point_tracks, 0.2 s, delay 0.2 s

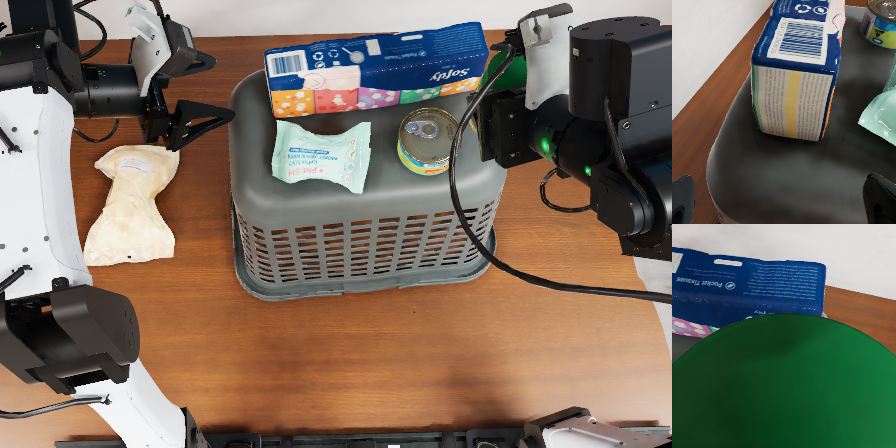R 176 -132 584, -22 -46 86, 96 -27 10, 66. L -144 -160 668, 85 -13 52, 35 87 -35, 78. Camera 895, -1 -36 -93
0: (571.7, 134.3, 0.481)
1: (465.9, 107.7, 0.580)
2: (542.5, 87.3, 0.589)
10: (108.9, 90.3, 0.606)
11: (226.8, 122.5, 0.650)
12: (204.4, 58.2, 0.685)

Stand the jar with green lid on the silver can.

0: (489.6, 130.4, 0.502)
1: (406.4, 108.3, 0.603)
2: (471.9, 90.9, 0.611)
10: (108.9, 90.3, 0.606)
11: (226.9, 122.5, 0.650)
12: (204.5, 58.1, 0.685)
